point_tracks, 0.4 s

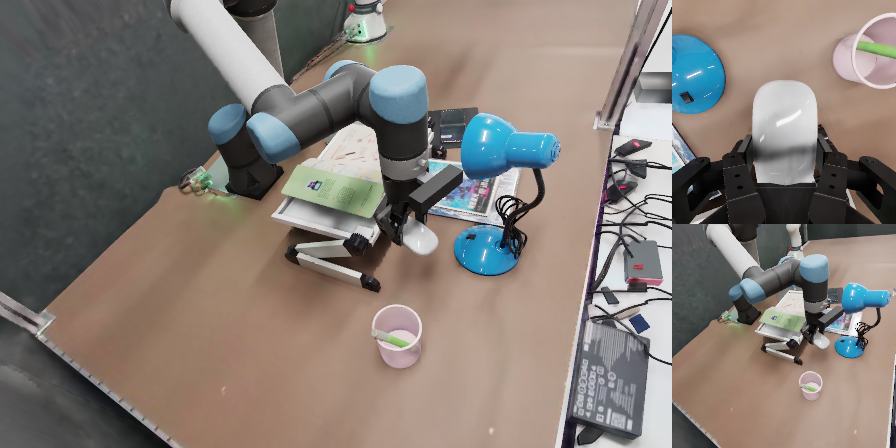R 139 9 700, 20 66 73, -77 56 -30, 51. Camera 729, -20 -66 -72
0: (405.7, 181.8, 0.613)
1: (422.6, 218.4, 0.710)
2: (396.0, 239.7, 0.689)

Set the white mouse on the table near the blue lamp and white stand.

0: (408.8, 242.2, 0.711)
1: (416.7, 272.5, 0.803)
2: (406.6, 281.2, 0.794)
